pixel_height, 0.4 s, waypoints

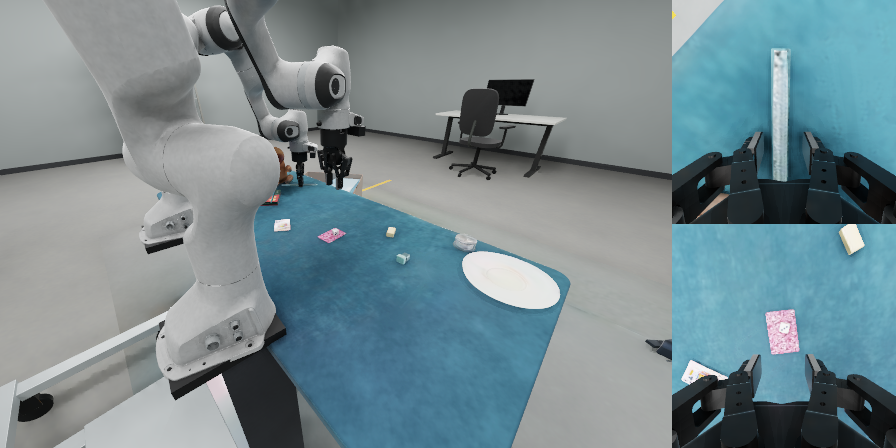R -6 259 729, 0 100 0, 62 0 -78, 40. L -176 432 1208, -1 100 -1, 3 -1 -100, 36. Camera 450, 0 49 87, 100 0 0

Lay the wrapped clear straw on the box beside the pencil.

R334182191500500500499 L301182019500500500464
